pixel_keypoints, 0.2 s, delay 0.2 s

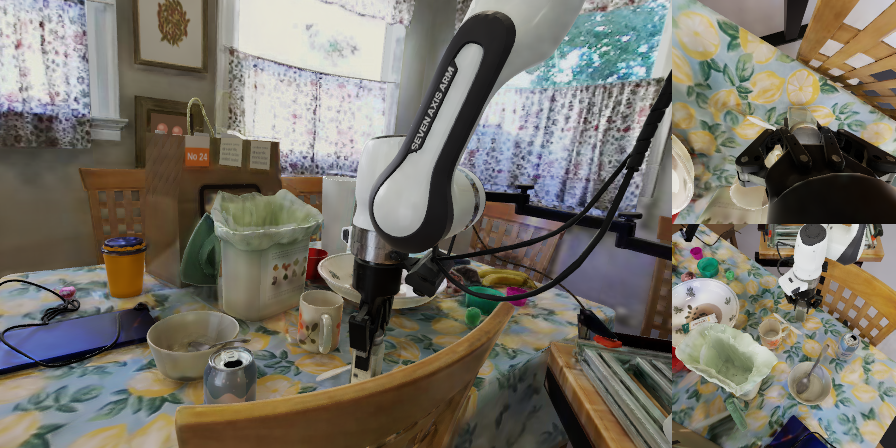R 52 210 638, -8 97 22, -43 17 -89, 45. Camera 408, 8 -97 -22

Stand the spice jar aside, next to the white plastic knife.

R540591501541676516522714483
